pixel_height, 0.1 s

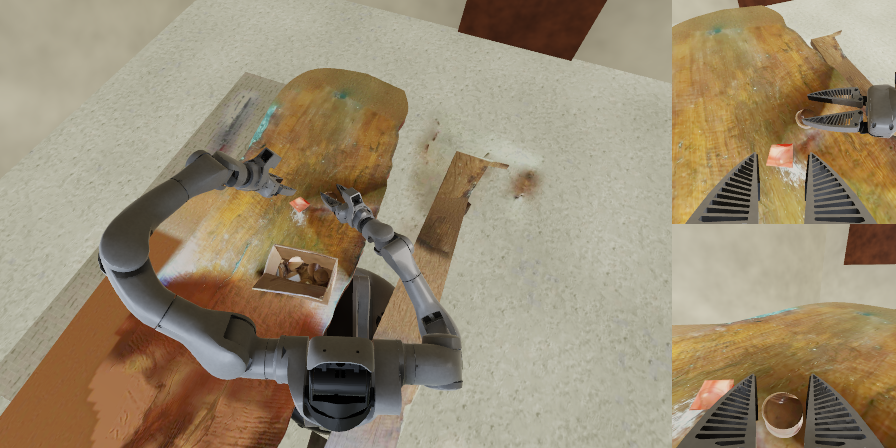R -11 1195 855, -49 36 79, 85 0 52, 59. L -159 1073 790, 39 81 44, 72 3 -69, 56. Camera 1259, 1 86 51, 100 -1 0

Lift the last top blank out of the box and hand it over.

R331191070500500501502 L286186187500500500501
